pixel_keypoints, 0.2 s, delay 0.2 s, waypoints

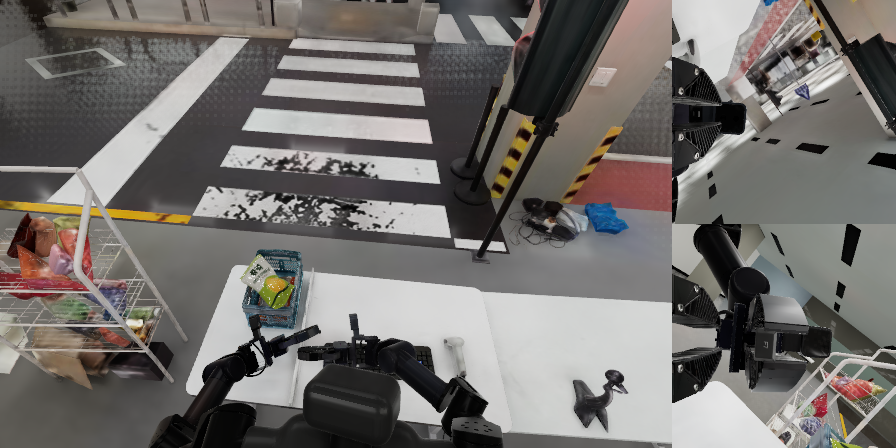R -117 442 1126, -100 2 -4, -4 6 100, 18. L -72 365 1138, 93 -37 8, 3 -15 -99, 15. Camera 1332, 2 -69 -72

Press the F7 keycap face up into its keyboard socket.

R510689503475694508475687499 L438680486470659504470660489
